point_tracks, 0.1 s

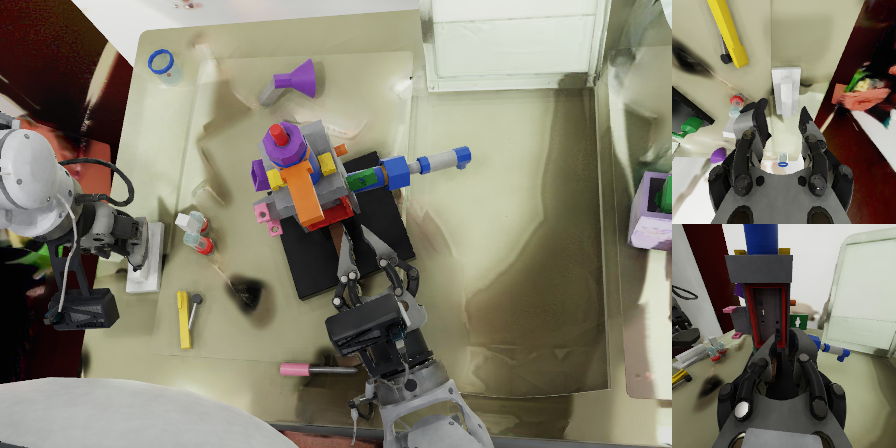R 21 12 772, -35 -93 13, 93 -36 -8, 14. L -263 30 906, 24 32 92, -97 8 22, 39. Camera 847, -23 -33 -92
0: (397.2, 343.1, 0.757)
1: (340.8, 241.1, 0.774)
2: (371.1, 229.3, 0.771)
10: (67.6, 216.3, 0.796)
11: (101.9, 250.0, 0.913)
12: (144.9, 246.5, 0.900)

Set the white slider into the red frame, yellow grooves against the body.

0: (397.1, 343.1, 0.757)
1: (340.6, 241.1, 0.774)
2: (371.2, 229.2, 0.771)
10: (68.9, 216.6, 0.804)
11: (101.8, 250.7, 0.920)
12: (145.3, 246.8, 0.908)
